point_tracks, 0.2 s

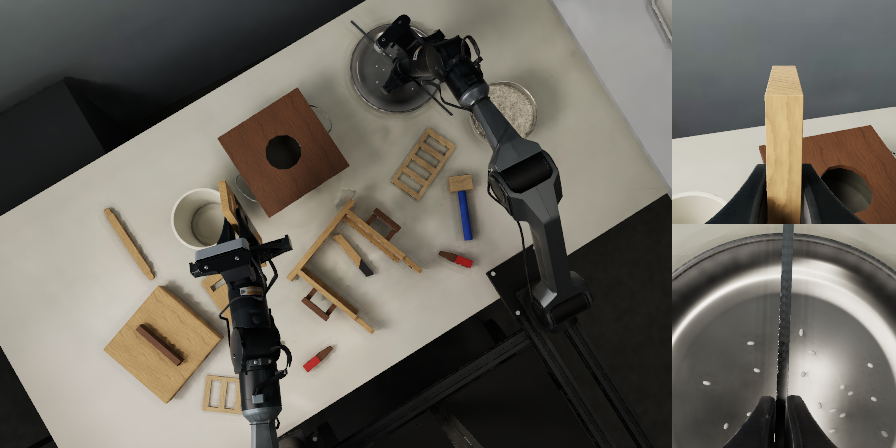R 129 -334 1317, -30 -19 94, 70 -71 8, 4. L -165 -8 1035, -22 -85 49, 96 -28 -6, 12. Camera 1331, 0 -10 -100
0: (422.7, 60.1, 1.205)
1: (394.2, 67.4, 1.316)
2: (402.3, 59.3, 1.318)
10: (245.5, 284.5, 0.976)
11: (244.1, 216.1, 1.034)
12: (225.5, 221.5, 1.036)

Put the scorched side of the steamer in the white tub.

0: (422.7, 60.1, 1.205)
1: (394.9, 66.7, 1.316)
2: (401.5, 60.0, 1.318)
10: (221.9, 280.5, 0.972)
11: (214.3, 209.5, 1.017)
12: (202.7, 213.3, 1.019)
